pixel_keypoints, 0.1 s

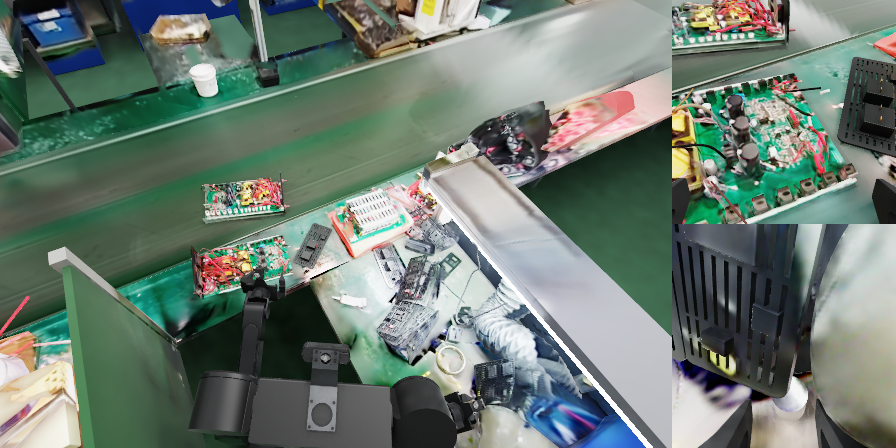R 424 561 1101, 81 7 58, 29 81 -51, 34. L -237 175 1237, 5 -55 83, 100 5 -3, 99. Camera 1227, 3 -56 -83

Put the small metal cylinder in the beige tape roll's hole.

R615784500636754501646787495 L424614501
